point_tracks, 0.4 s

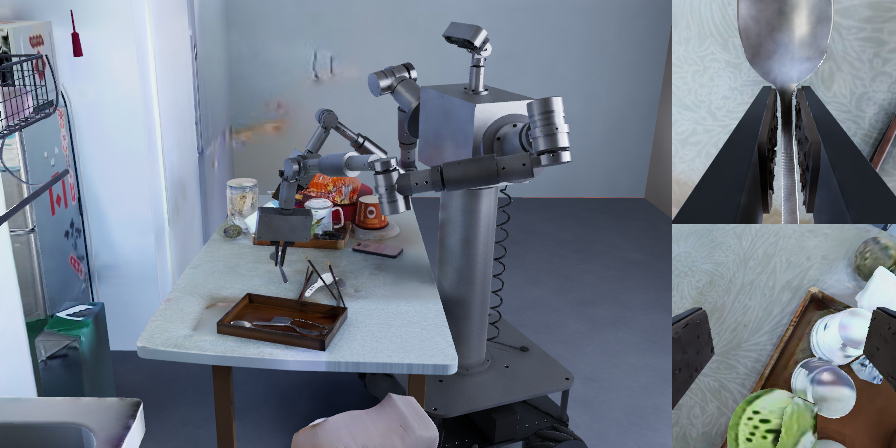R -175 -77 2232, -53 84 10, -35 -32 88, 78. L -162 103 1996, -15 85 50, 97 4 22, 8. Camera 847, 0 -94 -34
0: (300.7, 167.8, 2.221)
1: (285.4, 204.5, 2.189)
2: (276.6, 195.5, 2.275)
10: (283.8, 224.4, 1.936)
11: (284.1, 260.4, 1.999)
12: (274.2, 260.2, 1.993)

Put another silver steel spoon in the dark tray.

10: (280.9, 237.6, 1.854)
11: (279.5, 275.7, 1.913)
12: (272.4, 276.8, 1.902)
